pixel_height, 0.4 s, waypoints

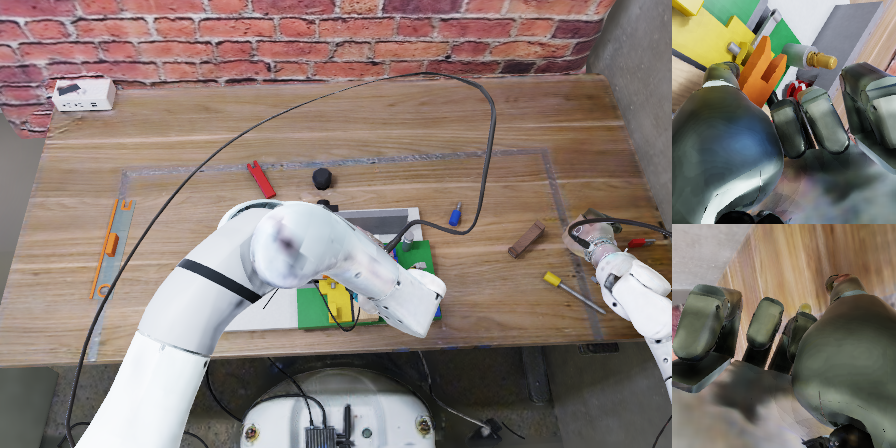R 556 1059 537, 43 88 20, 36 4 -93, 27, tips 41 -142 239, 43 -178 239, 32 -140 150, 53 -143 142, 67 -149 120. L 16 1029 464, -37 93 0, -9 -3 100, 38, tips -9 142 239, -8 191 237, 4 149 142, 22 154 132, 41 162 118. Camera 1123, 0 88 48, 100 0 0

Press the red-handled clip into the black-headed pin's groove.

R634237050496531496503t500499500i500501500 L344269094500500500503t500500500i500499500r500500500
